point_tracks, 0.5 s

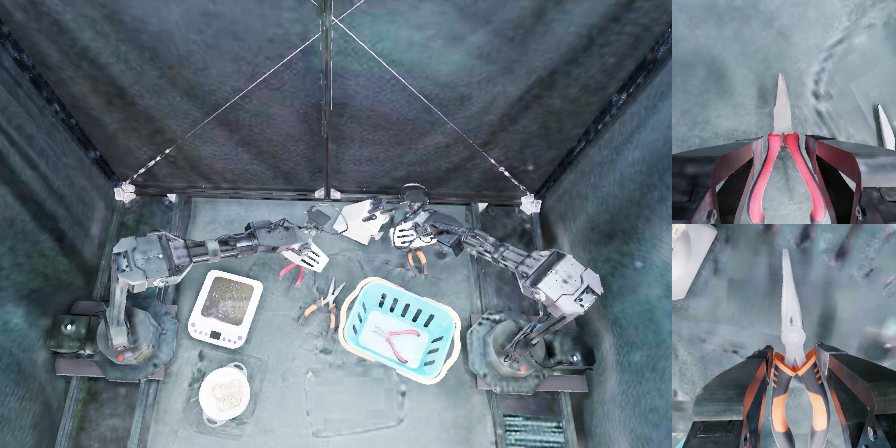R 201 49 1296, -9 23 97, 98 -14 13, 31. L -93 100 1281, 3 31 95, 84 51 -19, 32. Camera 1255, 1 -43 -90
0: (422.9, 232.6, 1.179)
1: (401.7, 243.6, 1.292)
2: (420.1, 240.8, 1.299)
10: (296.1, 250.1, 1.167)
11: (309.1, 267.0, 1.276)
12: (292.7, 256.7, 1.286)

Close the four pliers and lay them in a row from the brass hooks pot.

0: (422.5, 230.0, 1.173)
1: (406.2, 239.5, 1.289)
2: (413.4, 238.4, 1.291)
10: (296.6, 247.0, 1.151)
11: (306.1, 260.4, 1.263)
12: (299.8, 256.5, 1.268)
